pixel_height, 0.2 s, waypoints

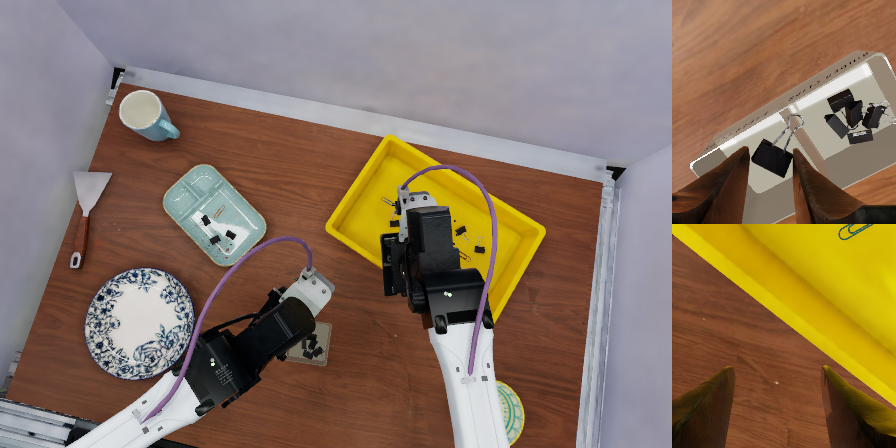R 117 747 71, -9 94 33, 99 5 12, 46. L -93 782 -11, 28 89 37, 76 3 -65, 23. Camera 882, 0 98 21, 100 0 0

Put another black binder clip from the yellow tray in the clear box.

R440237129525478501501 L308338109507505491477
